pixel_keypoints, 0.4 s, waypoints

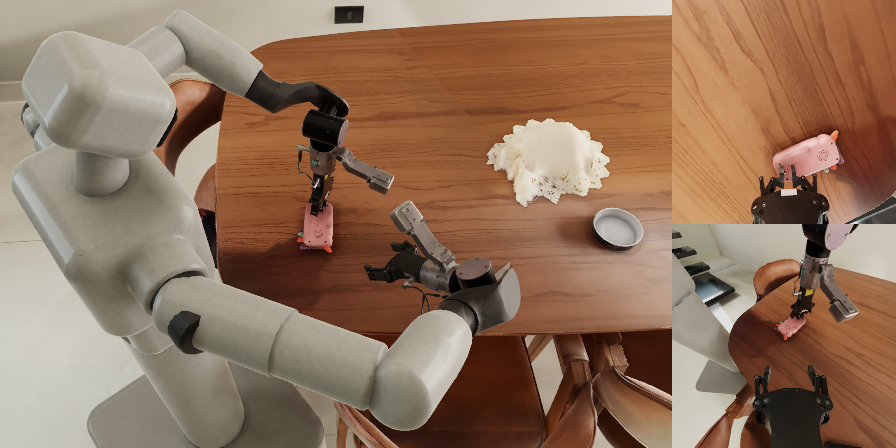R 95 69 1197, -56 -14 82, 73 -56 40, 69. L -34 -46 1424, -4 59 81, -38 74 -56, 13. Camera 1162, 0 -59 -81

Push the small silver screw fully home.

R588570500531573499564531501 L488421504485475506489465503
